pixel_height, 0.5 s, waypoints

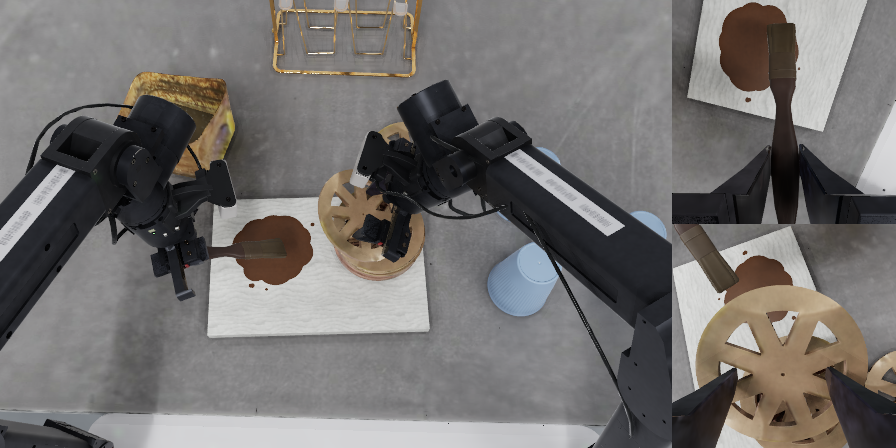R 35 738 317, -54 84 5, 27 12 95, 65. L -177 709 255, 16 99 -2, 30 -7 -95, 20. Camera 856, -1 93 38, 100 1 0

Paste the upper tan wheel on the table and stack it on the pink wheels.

R380218098498492457487 L190242147499486520480
